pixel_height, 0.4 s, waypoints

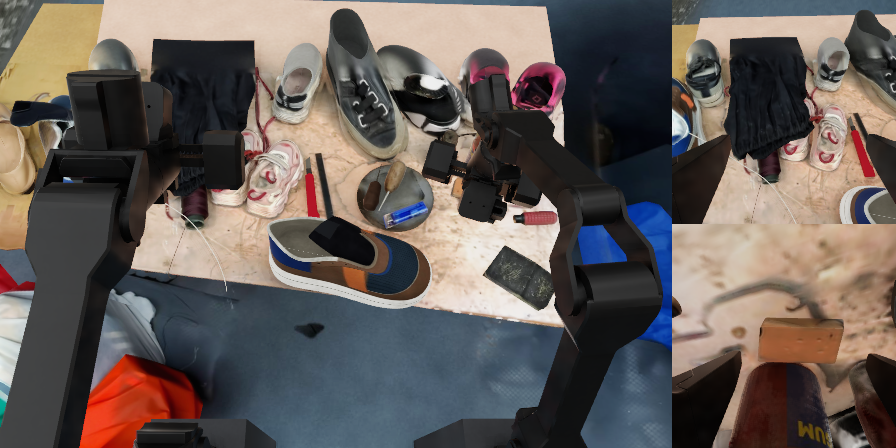R 253 758 457, 8 96 26, -95 0 32, 78. L -186 514 366, 0 64 77, 100 2 -1, 85. Camera 803, 2 89 45, 100 -2 0

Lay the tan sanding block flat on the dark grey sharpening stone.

R471192020500500500501
